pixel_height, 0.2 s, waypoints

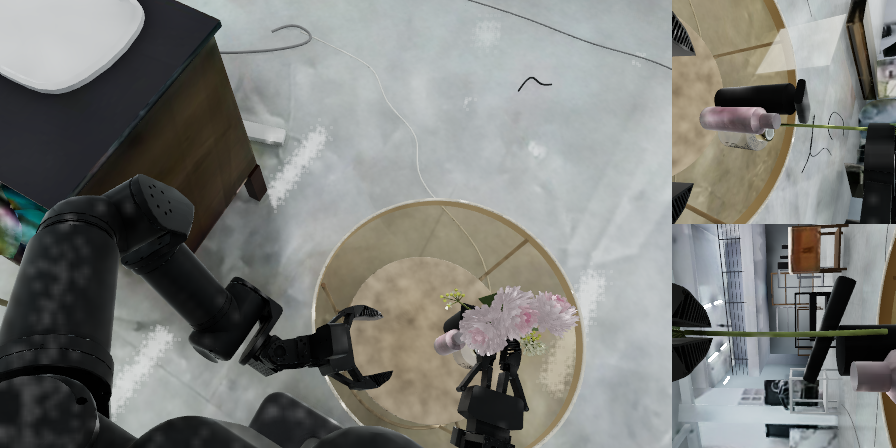R 267 722 102, 29 4 96, -96 0 29, 8. L 103 849 98, 90 42 13, 14 0 -99, 94. Camera 989, 0 93 37, 100 0 0

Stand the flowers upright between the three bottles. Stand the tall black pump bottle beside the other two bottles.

R499329263500500500492 L391344140500500500500
